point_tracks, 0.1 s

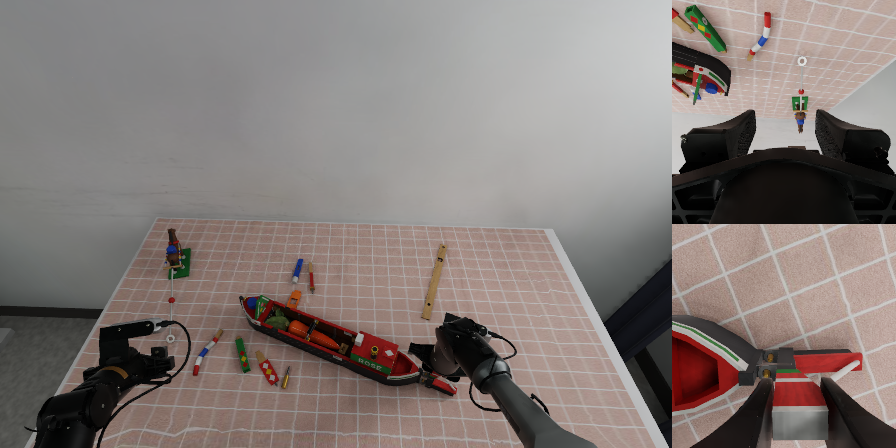R 226 320 787, 7 58 81, 92 27 -28, 24. L -369 256 695, -10 3 99, -99 11 -11, 58. Camera 890, 0 -70 -71
0: (448.2, 353.7, 0.689)
1: (428.5, 365.0, 0.793)
2: (448.4, 372.7, 0.781)
10: (115.7, 379.8, 0.576)
11: (126.1, 357.9, 0.691)
12: (167.9, 352.0, 0.699)

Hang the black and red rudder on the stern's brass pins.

0: (447.6, 353.9, 0.687)
1: (424.1, 363.9, 0.793)
2: (450.8, 374.1, 0.777)
10: (131.9, 363.6, 0.621)
11: (143.0, 354.9, 0.735)
12: (177.6, 350.7, 0.741)
